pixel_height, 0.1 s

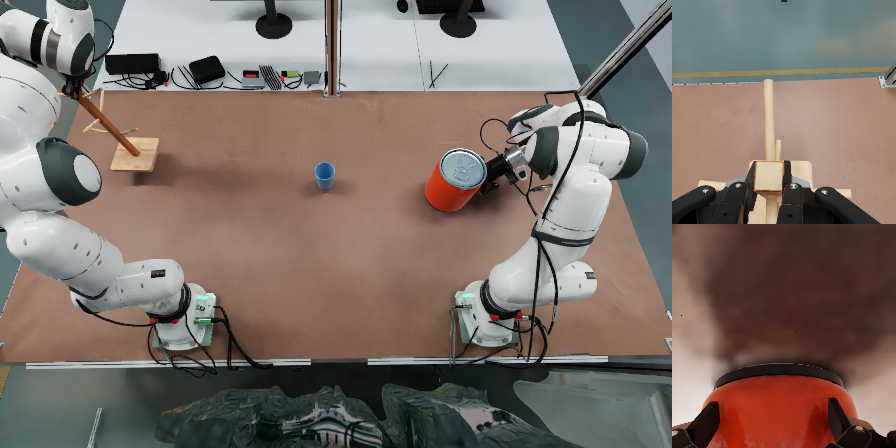R 540 1123 634, -70 68 -22, 28 -2 -96, 89. L -801 760 748, -58 81 1, 2 1 100, 23. Camera 1167, 1 93 38, 100 -1 0

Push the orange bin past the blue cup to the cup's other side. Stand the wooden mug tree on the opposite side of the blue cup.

R456191046502500500500 L083093425500510499477
